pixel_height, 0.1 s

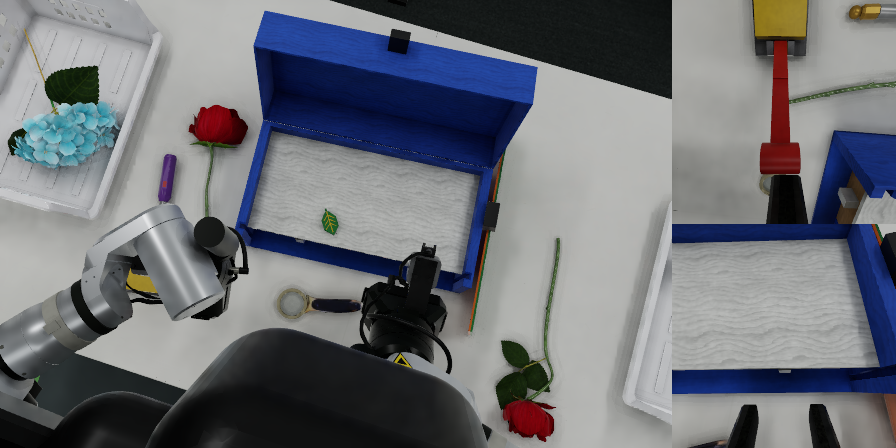R 107 984 95, 15 75 65, 98 0 -22, 38. L -178 955 105, 1 100 1, 12 -1 99, 0. Camera 1071, 0 98 19, 100 0 0

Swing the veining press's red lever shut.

R405288087500500500499 L217283106499501501500
